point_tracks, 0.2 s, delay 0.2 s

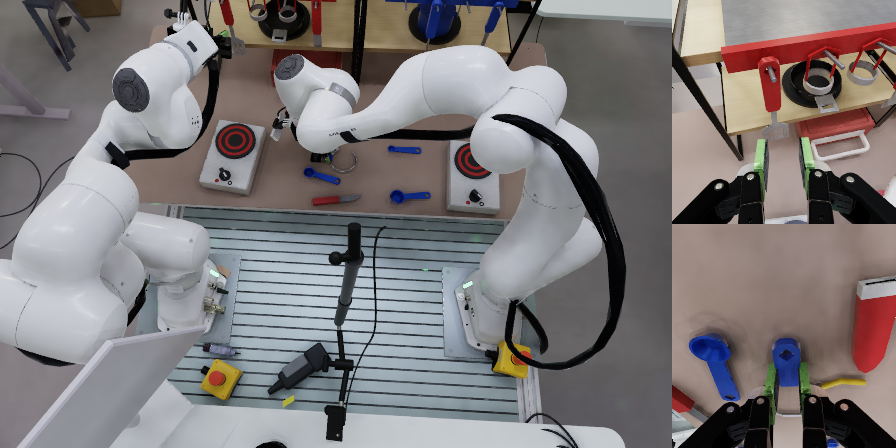R -27 -187 1269, 17 38 91, 17 -92 36, 21. L -264 -418 1030, 21 -59 78, 97 23 -9, 31. Camera 1130, 1 -36 -93
0: (317.1, 130.7, 1.160)
1: (324.7, 162.2, 1.262)
2: (327.5, 149.1, 1.277)
10: (192.3, 52.1, 0.937)
11: (227.8, 37.8, 1.028)
12: (206.0, 33.4, 1.032)

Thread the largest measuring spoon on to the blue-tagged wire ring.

0: (324.6, 116.5, 1.100)
1: (330.7, 146.6, 1.207)
2: (331.8, 140.0, 1.214)
10: (198.2, 55.7, 0.940)
11: (234.8, 44.3, 1.033)
12: (213.5, 38.5, 1.037)
